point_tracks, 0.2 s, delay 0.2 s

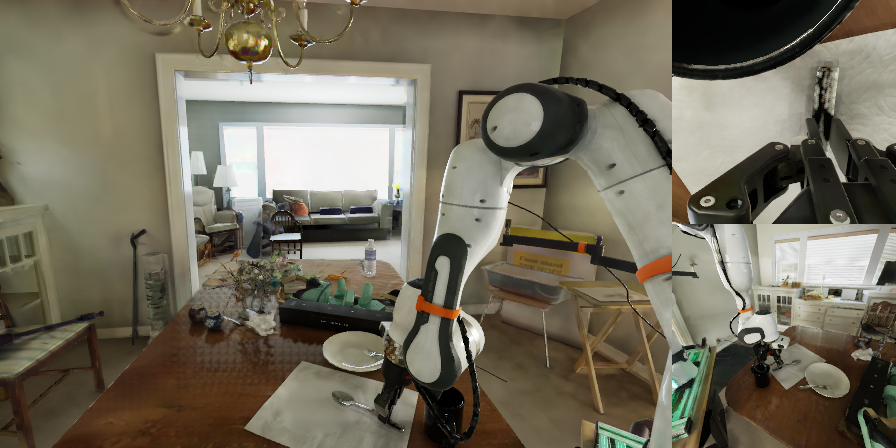R 115 443 756, -18 94 29, -58 14 -80, 16. Camera 592, 1 -98 -18
0: (397.3, 372.8, 0.721)
1: (388.8, 409.7, 0.770)
2: (381.7, 419.0, 0.742)

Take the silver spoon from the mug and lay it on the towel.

0: (394.4, 372.8, 0.725)
1: (383.7, 411.1, 0.769)
2: (379.8, 416.4, 0.752)
